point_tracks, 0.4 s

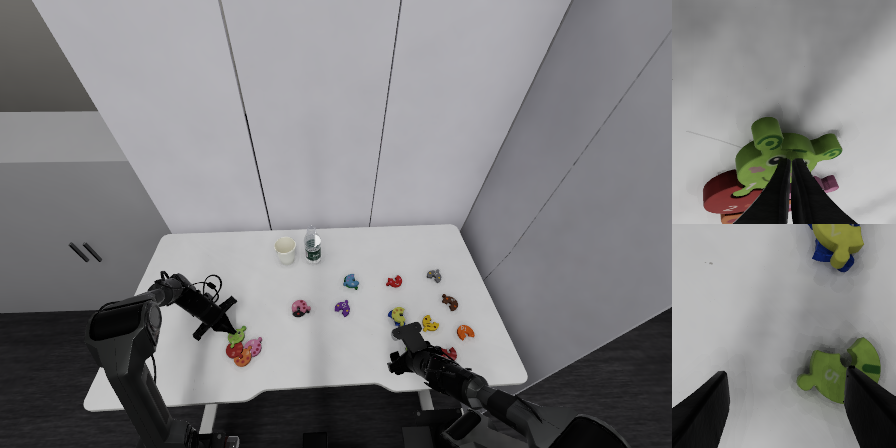R 194 361 806, -12 23 97, 95 -24 18, 63. L -314 320 870, 51 70 50, 66 -69 30, 0. Camera 880, 1 -69 -72
0: (423.2, 363.1, 0.690)
1: (391.7, 357.6, 0.798)
2: (418.7, 348.1, 0.813)
10: (202.8, 307.8, 0.810)
11: (234.7, 327.2, 0.873)
12: (229.6, 332.5, 0.867)

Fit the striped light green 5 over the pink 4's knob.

0: (431.9, 365.9, 0.694)
1: (400.1, 356.0, 0.807)
2: (428.8, 352.6, 0.815)
10: (203.4, 308.5, 0.812)
11: (234.8, 328.2, 0.875)
12: (229.7, 333.4, 0.869)
